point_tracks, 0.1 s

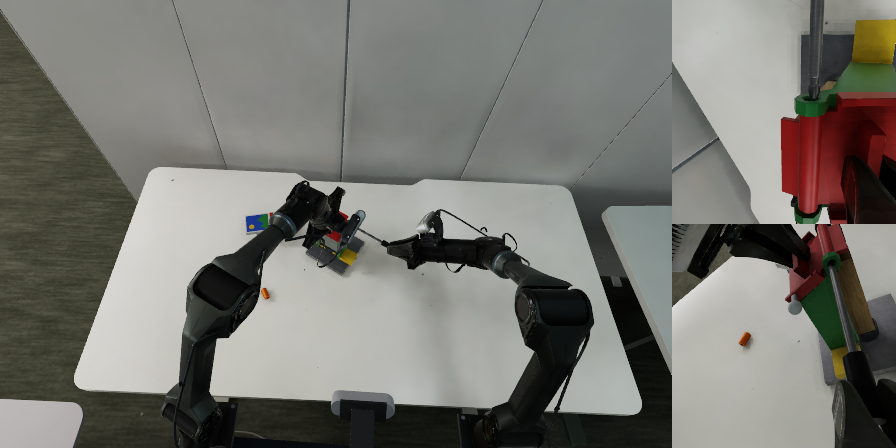R 144 59 985, -87 -1 50, 47 -37 81, 14. L -15 1 1012, 18 21 96, -52 85 -9, 7. Camera 1042, 3 -53 -85
0: (442.3, 249.9, 0.926)
1: (391.5, 250.7, 0.971)
2: (396.3, 245.0, 0.999)
10: (319.6, 213.3, 0.897)
11: (327.3, 228.9, 1.011)
12: (332.8, 220.0, 1.013)

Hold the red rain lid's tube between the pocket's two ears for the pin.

0: (440.2, 247.8, 0.926)
1: (390.5, 247.5, 0.978)
2: (393.3, 244.3, 0.994)
10: (320.1, 213.4, 0.897)
11: (328.4, 227.9, 1.011)
12: (332.4, 221.3, 1.013)
